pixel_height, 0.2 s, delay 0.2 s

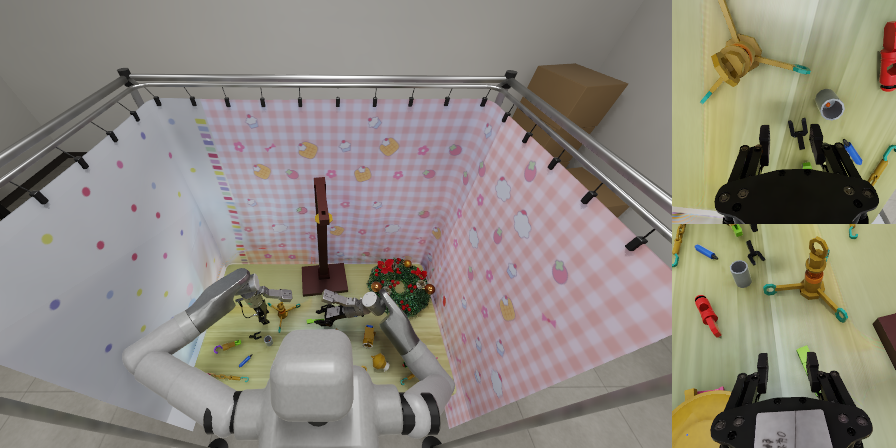R -60 1048 475, -83 56 7, 10 3 99, 35. L -276 1050 477, 11 99 2, 22 0 -97, 36. Camera 1173, 1 72 69, 100 -1 0

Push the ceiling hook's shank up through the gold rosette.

R319317125500500500501 L255322103490497513499
